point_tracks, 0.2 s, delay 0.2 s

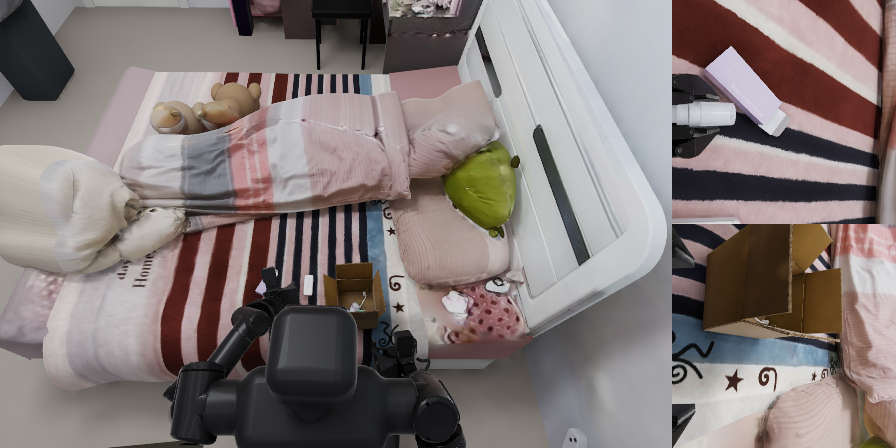R 174 367 1229, -16 -38 91, 98 -13 11, 105. L -230 259 1421, -19 -9 98, 96 -23 17, 23. Camera 1360, 1 -55 -83
0: (400.6, 362.3, 1.119)
1: (370.6, 339.2, 1.222)
2: (407.5, 332.9, 1.236)
10: (276.3, 301.7, 1.304)
11: (280.7, 291.1, 1.425)
12: (269.5, 294.0, 1.418)

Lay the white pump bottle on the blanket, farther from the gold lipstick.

10: (275.0, 297.3, 1.273)
11: (277.9, 287.0, 1.393)
12: (270.1, 289.0, 1.388)
